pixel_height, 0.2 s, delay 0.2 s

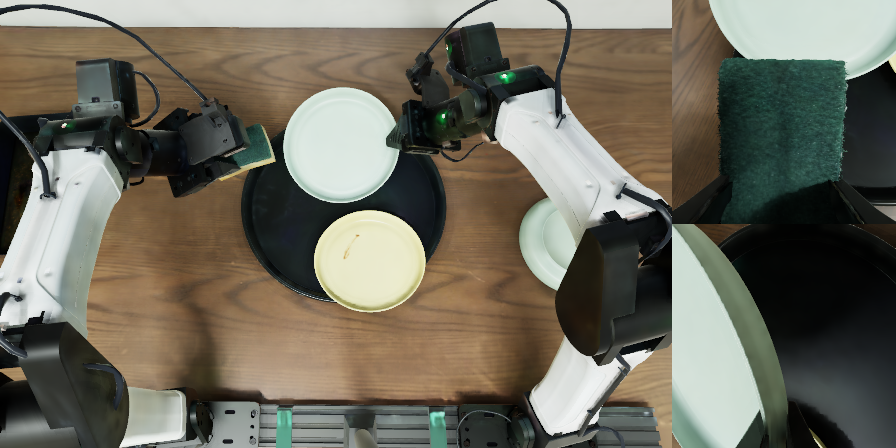R 92 654 364, -57 80 18, 82 53 22, 8. L -159 609 317, 55 75 38, 33 22 -92, 42. Camera 788, 0 95 32, 100 0 0

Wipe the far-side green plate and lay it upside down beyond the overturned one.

R394141135500500500492 L218154188503501500458
